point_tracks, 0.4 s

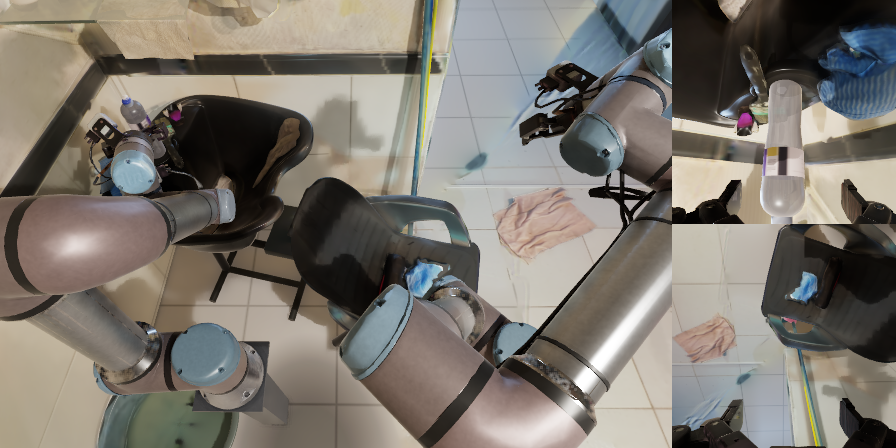R 421 -169 774, 0 10 99, -100 -2 0, 88. L -515 -238 995, -40 -47 79, -90 39 -22, 88. Camera 1689, -2 -54 -84
0: (584.0, 117.0, 0.655)
1: (572.9, 140.2, 0.774)
2: (519.1, 139.3, 0.775)
10: (135.2, 145.9, 0.900)
11: (114.6, 138.6, 0.983)
12: (156.8, 124.6, 1.007)

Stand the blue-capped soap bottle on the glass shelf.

10: (136.3, 140.7, 0.928)
11: (116.3, 133.9, 1.011)
12: (157.3, 120.5, 1.035)
